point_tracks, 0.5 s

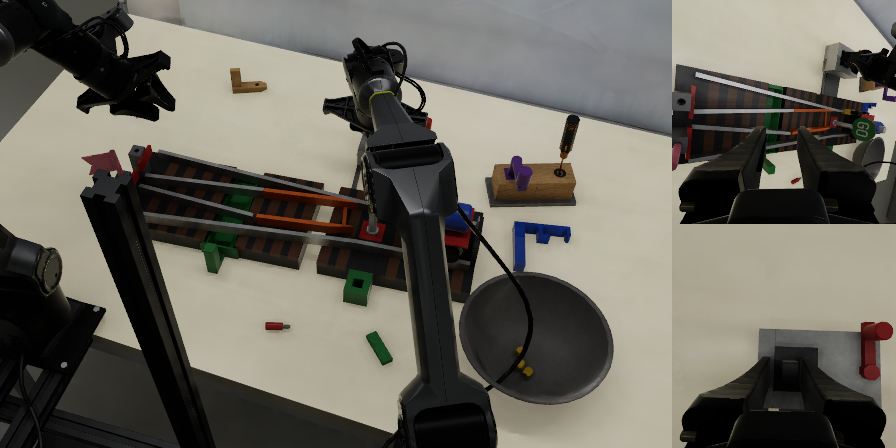R 69 -157 1271, 11 25 96, 97 18 -15, 26. L -254 -170 1103, 56 35 75, 83 -30 -47, 28. Camera 960, 0 -63 -78
0: (373.5, 99.5, 1.156)
1: (364.2, 126.7, 1.275)
2: (391.3, 131.2, 1.268)
10: (92.5, 63.3, 1.013)
11: (171.2, 99.7, 1.092)
12: (147.1, 112.2, 1.114)

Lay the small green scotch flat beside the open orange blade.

0: (374.4, 93.2, 1.136)
1: (364.9, 121.3, 1.255)
2: (392.4, 125.9, 1.248)
10: (92.6, 63.2, 1.013)
11: (171.2, 99.7, 1.092)
12: (147.1, 112.2, 1.114)
